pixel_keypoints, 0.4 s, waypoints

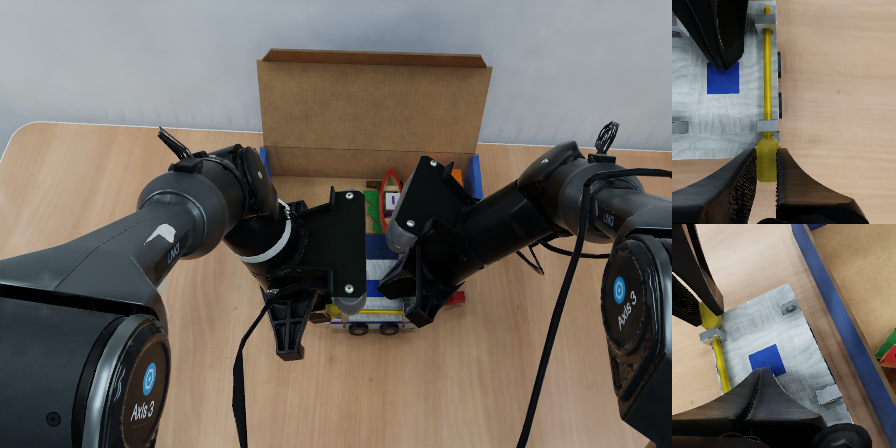R 59 67 681, -62 43 65, 33 -61 72, 0. L -17 88 664, 32 53 79, 0 83 -55, 15. Camera 655, 0 -56 -83

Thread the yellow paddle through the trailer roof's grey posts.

R643516489555597490560578491 L440541501484637507484612495
